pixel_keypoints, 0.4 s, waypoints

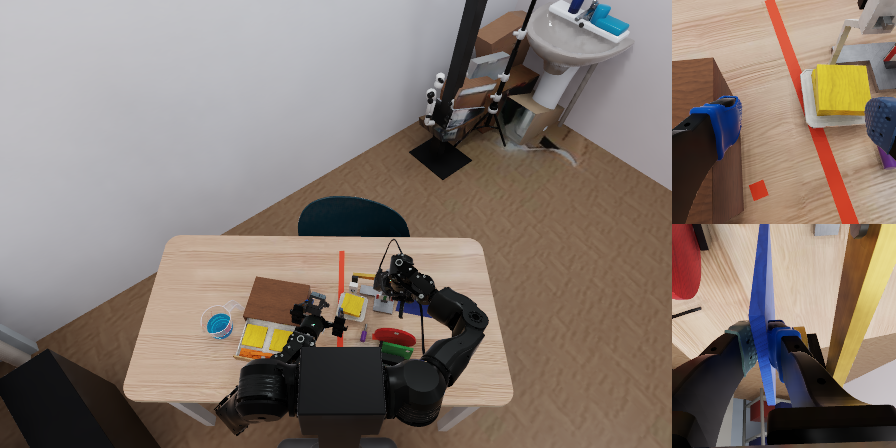R 209 212 1173, 31 53 79, 21 -85 49, 8. L -31 244 1200, 27 -33 91, 95 24 -19, 82. Camera 1279, -1 -57 -82

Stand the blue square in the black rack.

R564589498572620499572610496 L477658500505630501474617499
